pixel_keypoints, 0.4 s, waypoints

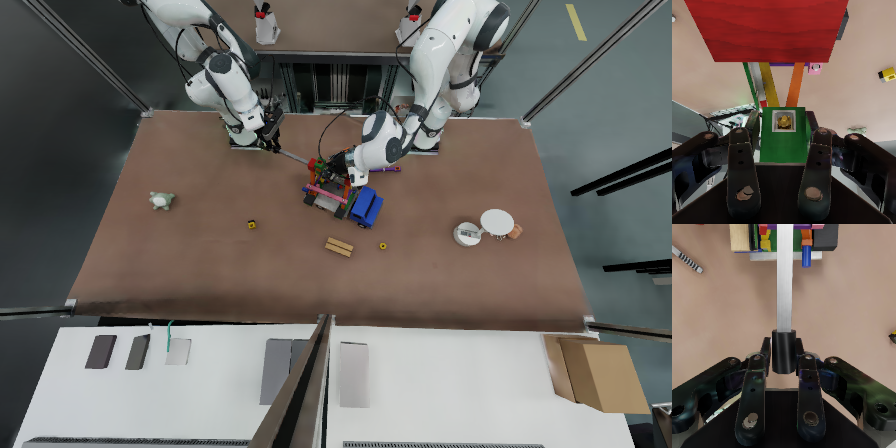R -262 -329 920, 19 37 91, -44 86 -26, 24. L -46 -227 885, -60 -4 80, -43 86 -28, 40. Camera 1053, 0 -31 -95

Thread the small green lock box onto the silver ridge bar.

R427354498442384494439390500 L507412498488424503490416493
